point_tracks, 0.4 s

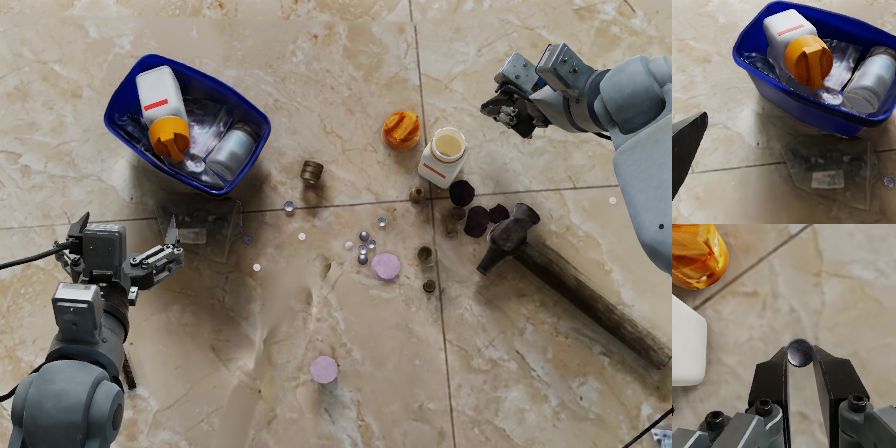R 217 -165 1343, -45 -7 89, 52 -83 20, 14. L -246 -11 1136, 4 -65 76, 100 5 -1, 101. Camera 1329, 0 -23 -97
0: (542.9, 104.3, 1.236)
1: (482.6, 117.4, 1.340)
2: (494.4, 98.2, 1.346)
10: (109.4, 284.4, 1.045)
11: (181.8, 217.6, 1.136)
12: (81.1, 212.6, 1.137)

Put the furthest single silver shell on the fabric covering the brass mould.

0: (560.5, 139.3, 1.214)
1: (498.0, 148.9, 1.317)
2: (508.7, 130.9, 1.323)
